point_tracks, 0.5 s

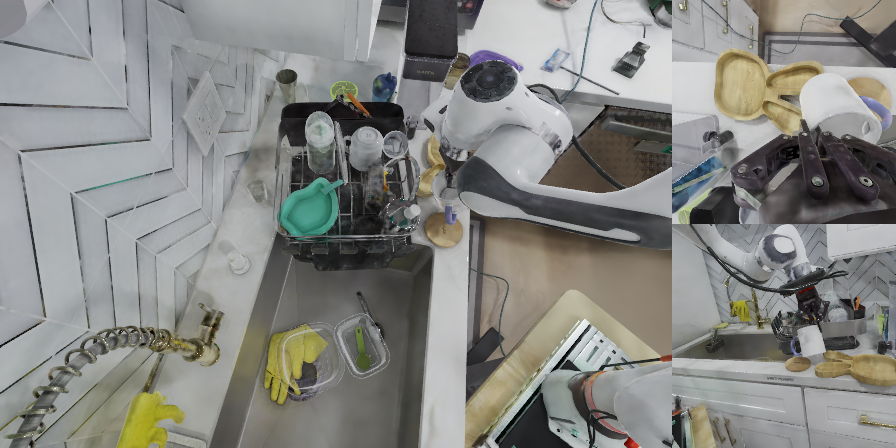R 267 -120 772, 19 21 96, -13 97 -19, 8. Camera 765, 0 -45 -89
0: (459.2, 150.6, 0.657)
1: (450.7, 166.8, 0.774)
2: (449.9, 178.1, 0.769)

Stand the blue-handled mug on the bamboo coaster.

0: (487.9, 155.7, 0.643)
1: (458.1, 179.0, 0.759)
2: (457.8, 186.7, 0.752)
